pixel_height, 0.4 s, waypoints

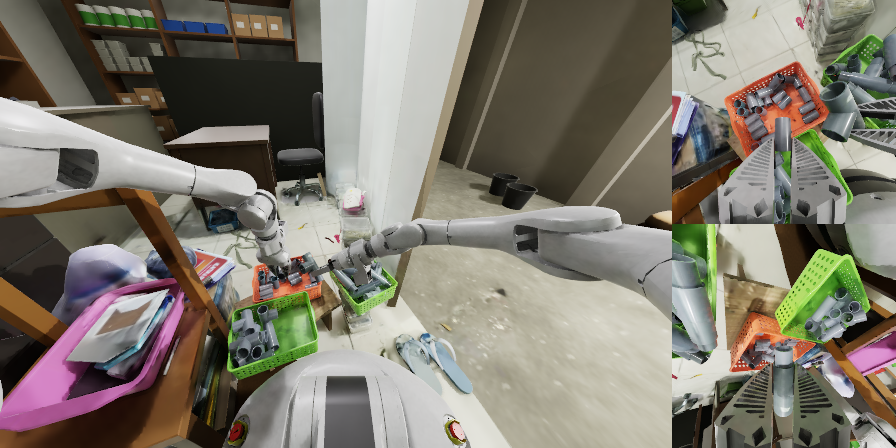R -73 562 529, -76 62 21, -50 -34 -79, 36. L -205 552 510, -4 97 25, 98 8 -15, 28. Base. Camera 759, 0 54 84, 100 0 0

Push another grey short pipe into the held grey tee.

R318272197500500500464 L285277233494517495472 B500500500
